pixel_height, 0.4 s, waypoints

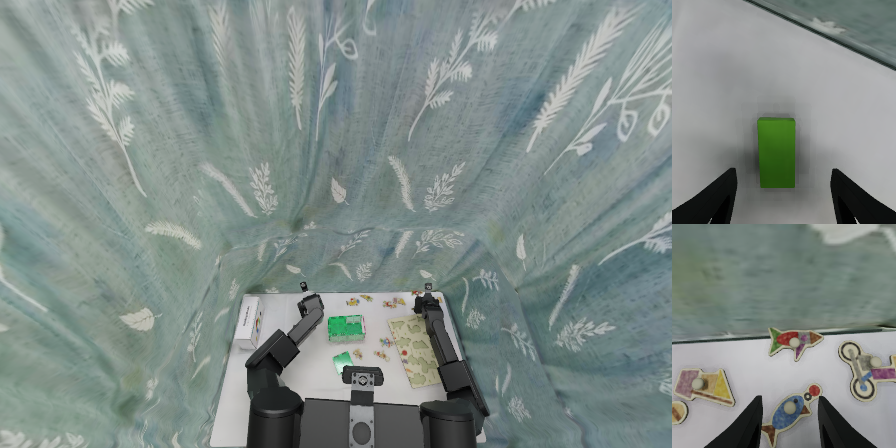R 400 1221 577, 3 71 71, 100 1 -5, 34. L -112 1238 542, -10 95 28, 92 -2 40, 58. Camera 1300, 0 76 65, 100 0 0

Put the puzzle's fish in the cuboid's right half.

R420301060500500500499 L309309045500499502499
